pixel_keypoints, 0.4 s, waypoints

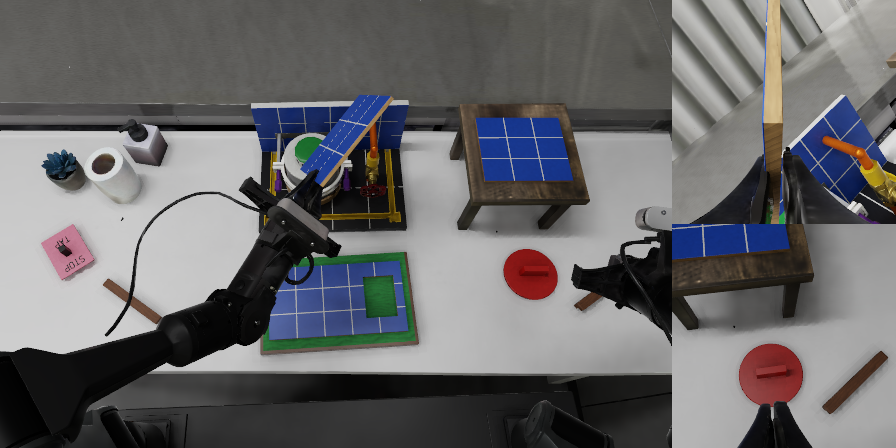R 352 50 591, 9 -25 96, 99 12 -7, 0. L -29 -64 668, 41 -81 43, 73 57 38, 6. Camera 849, 0 -42 -91

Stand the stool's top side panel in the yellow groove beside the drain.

R838607522773554520789557520 L403574482440469498427460507
